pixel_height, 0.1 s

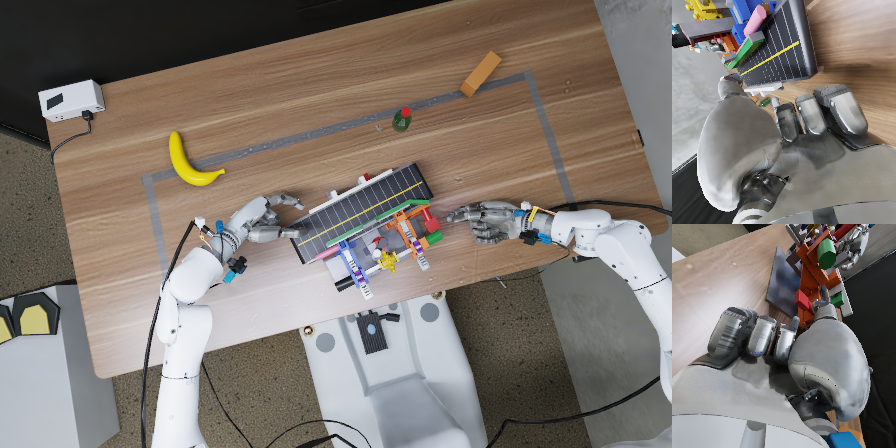R 279 1052 124, -95 -5 -29, 9 -99 -13, 31, tips -63 -144 230, -60 -183 230, -28 -145 132, -7 -147 129, 13 -153 122. L -73 975 109, 84 50 -20, -18 62 76, 61, tips -73 133 219, -76 208 220, -33 152 123, -12 154 120, 8 159 113. Camera 1133, 0 99 11, 100 0 0

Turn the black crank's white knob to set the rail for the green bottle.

R451221100516488501507t500501500i499498500 L301222158500500500502t500500500i500500500m500500500
